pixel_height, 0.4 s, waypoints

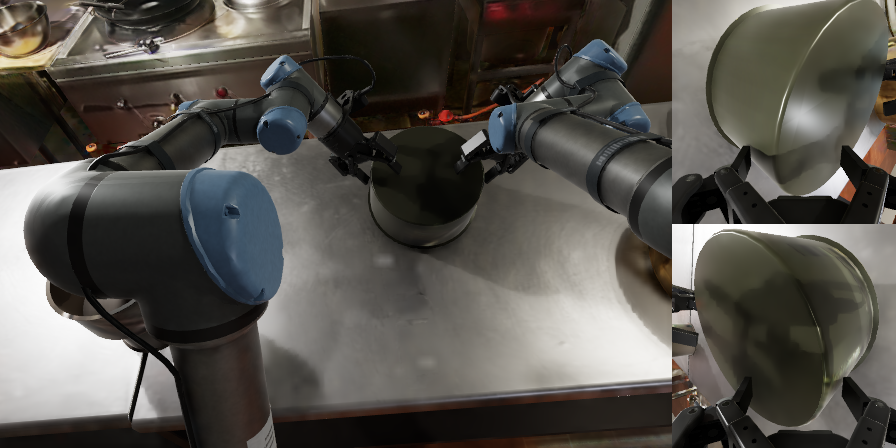R 215 669 639, -61 79 -3, 77 60 22, 88. L 35 666 652, 60 79 -13, 73 -60 -33, 88. Camera 827, -8 78 62, 99 10 0

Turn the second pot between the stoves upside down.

R467173155491500502500 L386174158492501500500
